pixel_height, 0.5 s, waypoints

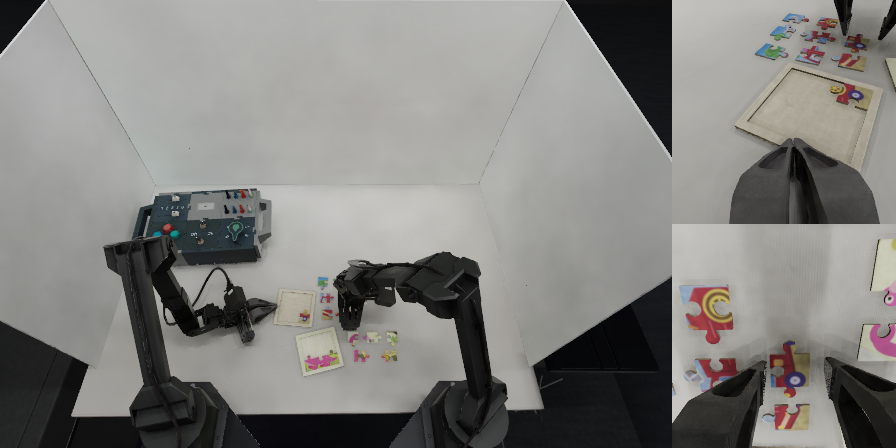R 47 998 386, 1 100 -2, 1 -2 -100, 38. L -159 1004 405, 85 37 37, 40 1 -92, 0. Camera 1018, 1 83 56, 100 -2 0

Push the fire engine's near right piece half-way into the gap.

R310314031502508502469 L272310002496499503500
